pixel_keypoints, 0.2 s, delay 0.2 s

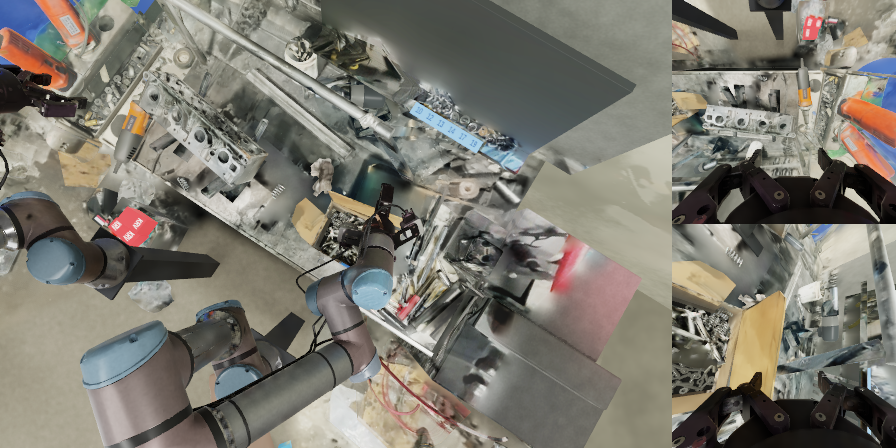R 117 -62 964, 17 -63 76, 15 -74 -65, 87. L -550 -274 790, 28 -31 91, -84 -54 7, 88. Camera 1170, 0 -12 -99

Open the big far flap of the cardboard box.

R548489504547471506557416501
